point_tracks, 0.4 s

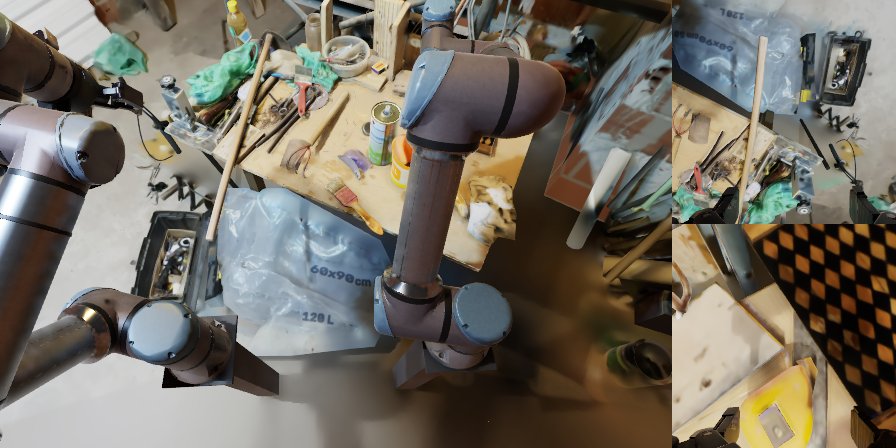R 291 -397 1194, 14 38 92, 55 74 -39, 87. L -418 -214 728, -1 0 100, -100 6 -1, 88. Camera 962, -2 -46 -89
0: (433.3, 67.4, 1.084)
1: (418.9, 85.9, 1.215)
2: (441.2, 107.1, 1.173)
10: (72.7, 88.7, 0.608)
11: (86.6, 112.5, 0.727)
12: (143.8, 109.5, 0.728)

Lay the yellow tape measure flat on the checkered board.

0: (429.2, 67.6, 1.090)
1: (414.7, 86.3, 1.221)
2: (438.5, 106.2, 1.180)
